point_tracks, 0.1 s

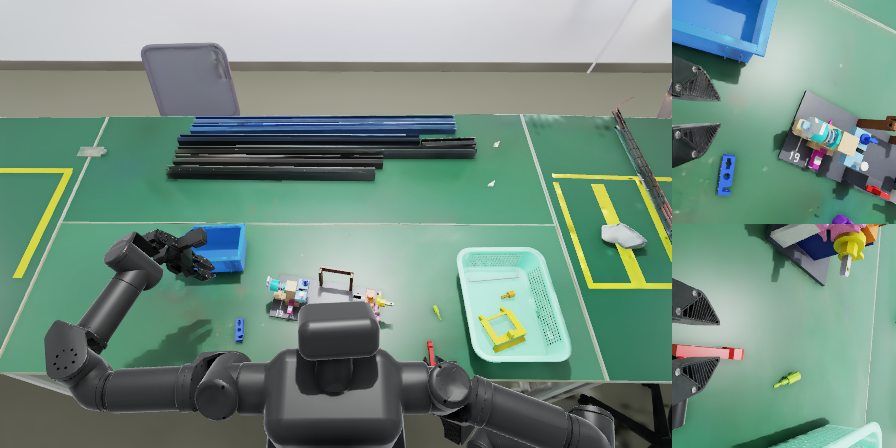R 310 437 1283, -4 -32 95, 99 -11 0, 30. L -397 152 1271, 41 41 81, 24 81 -53, 22. Camera 1384, -1 -54 -84
0: (444.3, 387.9, 1.170)
1: (425.4, 362.0, 1.283)
2: (441.1, 360.3, 1.283)
10: (182.4, 259.4, 1.173)
11: (210.5, 278.2, 1.260)
12: (209.5, 266.5, 1.282)

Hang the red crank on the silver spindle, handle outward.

0: (444.4, 389.7, 1.167)
1: (426.9, 364.3, 1.282)
2: (442.7, 364.1, 1.282)
10: (182.4, 259.5, 1.174)
11: (210.5, 278.4, 1.260)
12: (209.5, 266.5, 1.283)
